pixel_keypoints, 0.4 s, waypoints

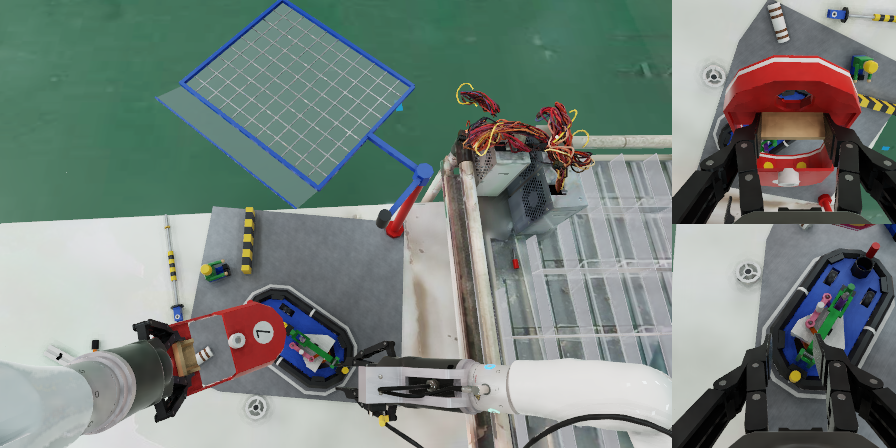R 11 267 712, -71 20 68, 2 -95 30, 34. L -228 199 602, -4 20 98, -32 -93 18, 48. Camera 918, 4 -34 -94

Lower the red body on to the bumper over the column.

R554751435486774415487708419 L331734498363705491363731502
